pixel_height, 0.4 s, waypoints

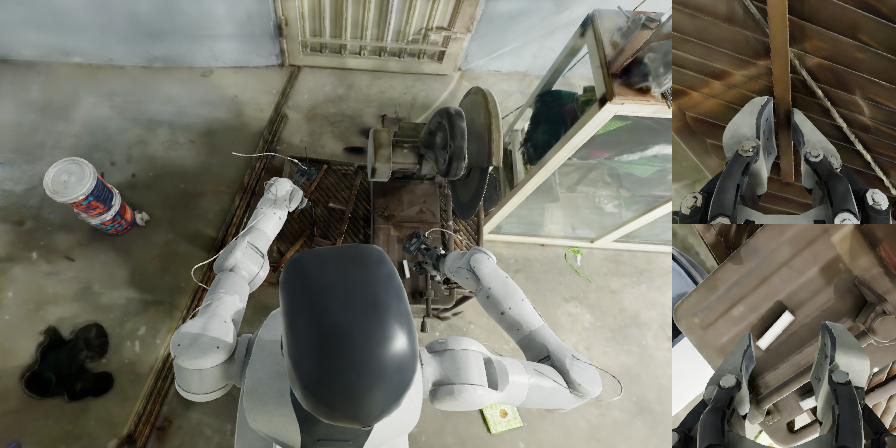R 270 1193 357, -46 81 36, 62 0 79, 46. L -97 1329 614, 19 93 33, 87 -1 -50, 11. Camera 1343, 2 93 37, 100 -2 0

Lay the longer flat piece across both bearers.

R415258149500500500501 L303199040500500500489
